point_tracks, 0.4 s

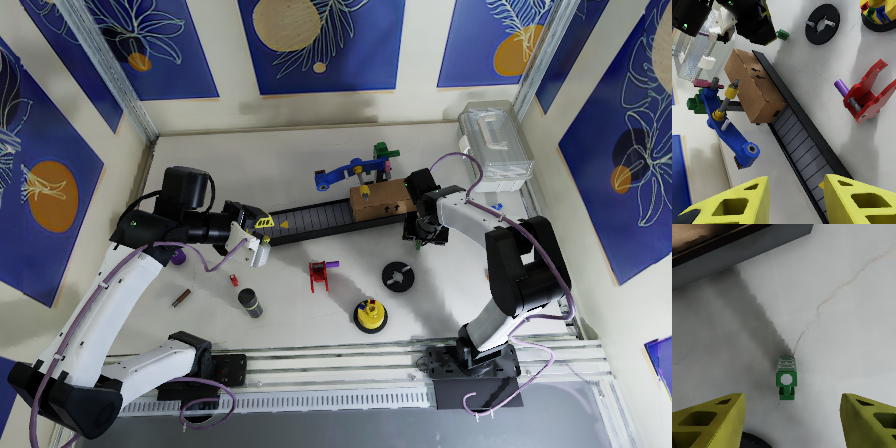R 222 33 1011, 8 29 95, 99 12 -12, 47. L -138 13 777, 72 5 69, -31 92 25, 25. Camera 941, -3 -53 -85
0: (429.1, 222.9, 0.896)
1: (409.0, 235.0, 1.015)
2: (435.3, 238.3, 1.007)
10: (209.5, 228.0, 0.695)
11: (263.6, 241.1, 0.783)
12: (269.7, 220.2, 0.772)

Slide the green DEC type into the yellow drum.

0: (427.2, 225.1, 0.918)
1: (407.6, 237.9, 1.035)
2: (433.2, 240.6, 1.028)
10: (209.6, 228.2, 0.695)
11: (263.7, 241.1, 0.783)
12: (269.7, 220.6, 0.772)
